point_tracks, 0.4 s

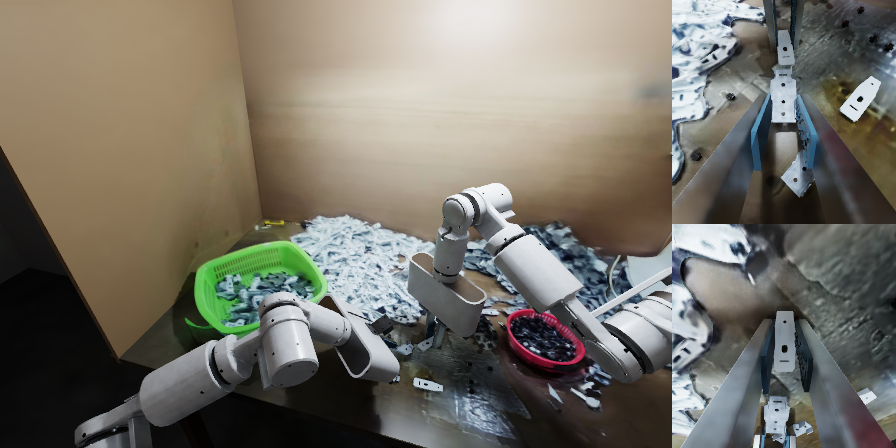R 211 249 697, 2 85 52, 52 43 -73, 15. L 119 257 649, 63 44 64, 45 47 -76, 19. Base. Camera 590, -2 -86 -52
0: (440.7, 298.1, 0.635)
1: (426.8, 333.0, 0.710)
2: (438.7, 344.1, 0.684)
10: (360.6, 338.7, 0.571)
11: (400.6, 358.5, 0.634)
12: (389.3, 343.7, 0.663)
base: (0.000, 0.000, 0.000)

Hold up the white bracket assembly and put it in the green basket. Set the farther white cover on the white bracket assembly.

0: (441.5, 297.3, 0.632)
1: (428.6, 333.6, 0.705)
2: (438.8, 342.9, 0.683)
10: (360.7, 338.7, 0.571)
11: (399.9, 357.6, 0.636)
12: (390.1, 344.7, 0.661)
